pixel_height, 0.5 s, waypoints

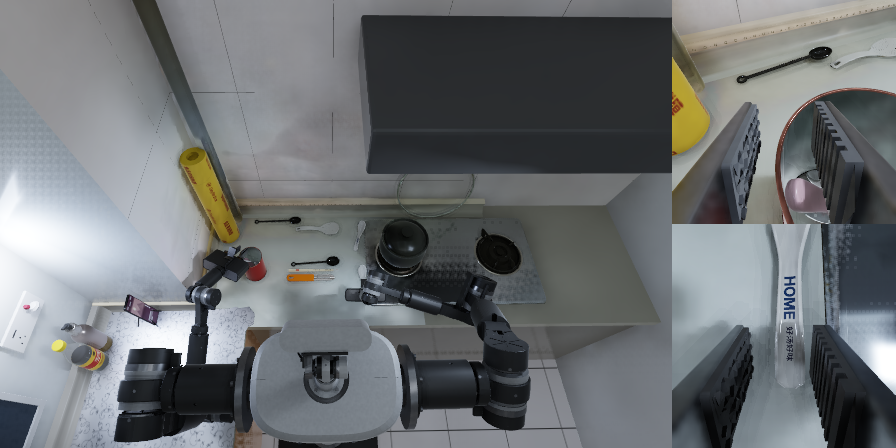R 129 1409 547, 0 90 43, 100 1 -2, 26. L -344 1299 673, 36 46 81, 91 0 -41, 25. Camera 1444, 1 85 52, 100 -2 0

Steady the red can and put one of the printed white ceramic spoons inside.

R362293031499499500499 L242252138500501500499
